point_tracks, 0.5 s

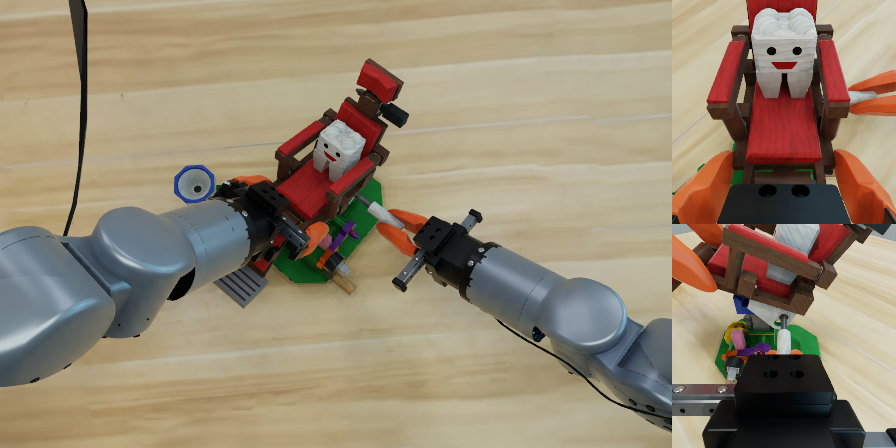R 62 -2 679, -66 -39 64, 65 -73 21, 13. L -46 -17 628, 41 -21 89, 76 62 -20, 72. Camera 756, 0 -30 -95
0: (474.6, 268.4, 0.602)
1: (381.1, 232.9, 0.676)
2: (398.9, 212.1, 0.683)
10: (228.0, 232.8, 0.521)
11: (325.4, 234.4, 0.618)
12: (260.6, 181.5, 0.637)

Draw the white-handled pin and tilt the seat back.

0: (465.1, 261.6, 0.604)
1: (376.4, 222.9, 0.680)
2: (387.3, 210.2, 0.684)
10: (228.0, 232.8, 0.521)
11: (320.4, 230.4, 0.620)
12: (265.3, 185.4, 0.636)
